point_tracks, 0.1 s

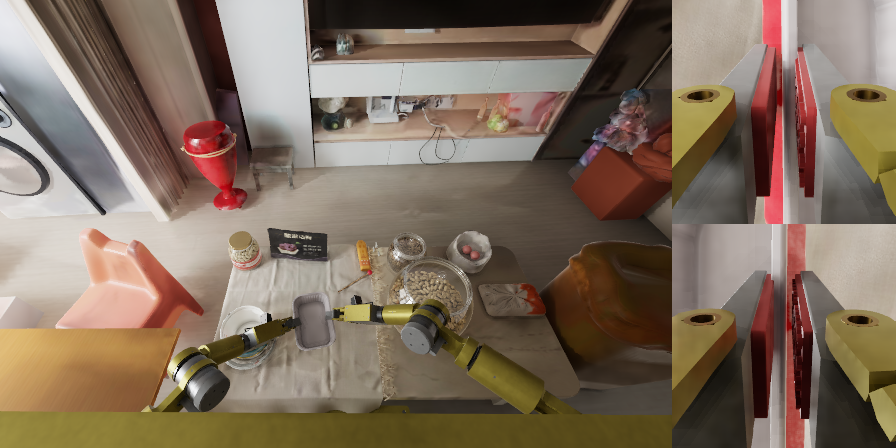R -13 277 878, -65 24 72, 75 31 58, 6. L -122 294 861, 48 7 88, 76 -53 -37, 6. Base. Camera 1022, 0 -66 -75
0: (359.8, 315.2, 0.792)
1: (328.2, 315.2, 0.871)
2: (334.9, 316.3, 0.886)
10: (267.0, 333.9, 0.756)
11: (297.9, 321.6, 0.856)
12: (291.6, 325.2, 0.866)
base: (0.000, 0.000, 0.000)

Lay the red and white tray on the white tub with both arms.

0: (359.9, 315.4, 0.792)
1: (329.2, 315.5, 0.873)
2: (334.2, 316.3, 0.884)
10: (267.1, 334.1, 0.756)
11: (297.3, 322.1, 0.857)
12: (292.5, 324.8, 0.865)
base: (0.000, 0.002, 0.000)
